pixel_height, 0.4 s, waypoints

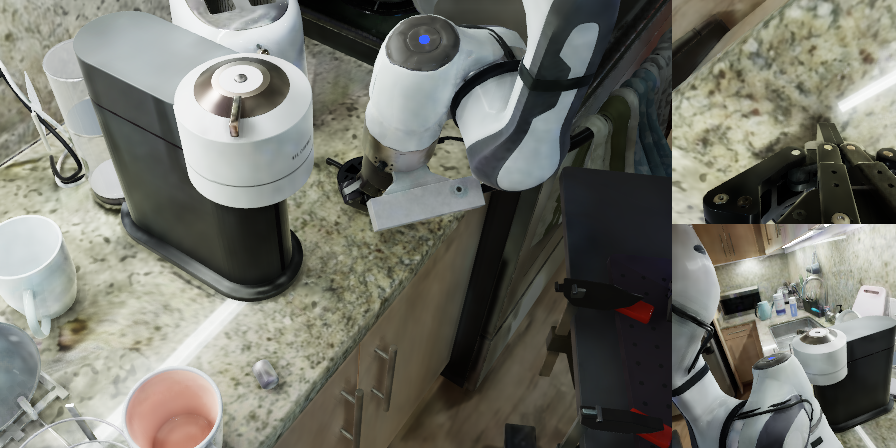R 62 731 644, -7 97 21, -96 -1 -29, 1. Camera 744, 0 76 65, 100 0 0

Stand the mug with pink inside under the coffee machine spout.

R384187068500500500552
